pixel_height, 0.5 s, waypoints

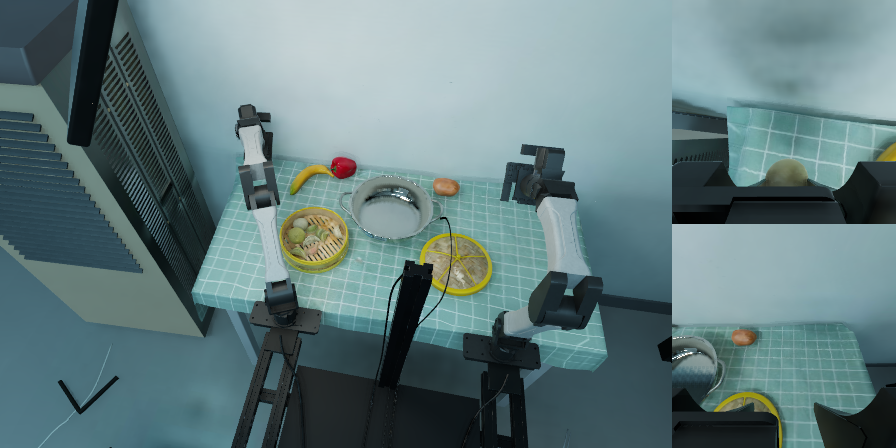R 490 889 760, 13 65 74, 98 0 -18, 74. L -279 1076 1089, -1 86 51, 100 3 -2, 43. Camera 1155, -1 80 60, 100 1 0

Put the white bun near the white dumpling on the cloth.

R519198266 L263172033497503498493
